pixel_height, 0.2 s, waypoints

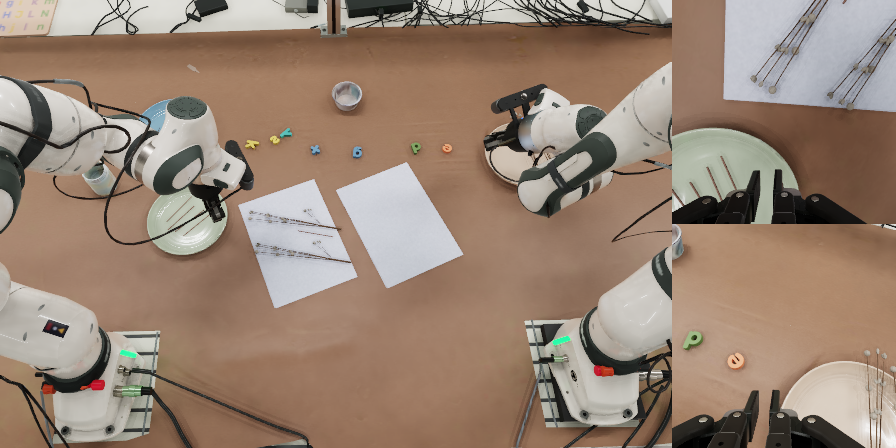R 375 1032 742, -22 82 53, 92 -1 39, 14. L -293 1069 552, -5 99 -10, 45 -7 -89, 16. Camera 1154, -1 90 44, 100 1 0

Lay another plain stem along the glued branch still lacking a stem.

R529132131493521500501 L197213081493475516499
